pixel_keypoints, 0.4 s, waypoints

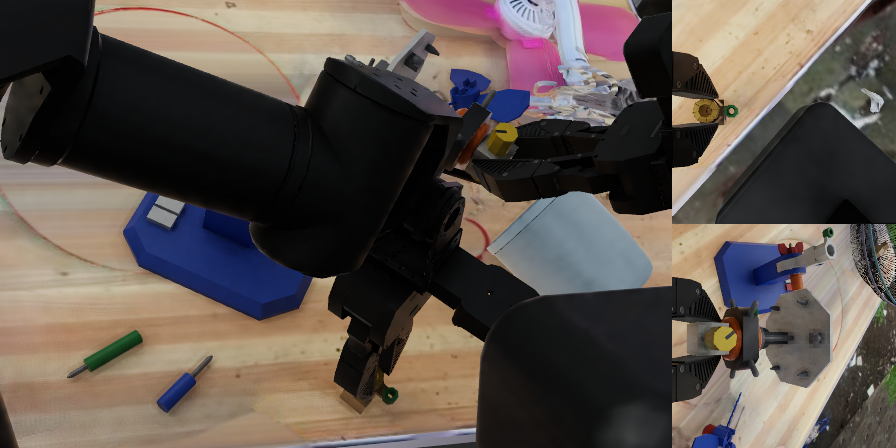R 146 -58 869, -70 -3 71, 56 -64 52, 30. L 31 132 866, -6 58 81, -61 62 -49, 24. Camera 850, 21 -50 -84

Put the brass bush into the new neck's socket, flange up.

R780401500650425504670387496 L548615494525737498545700491
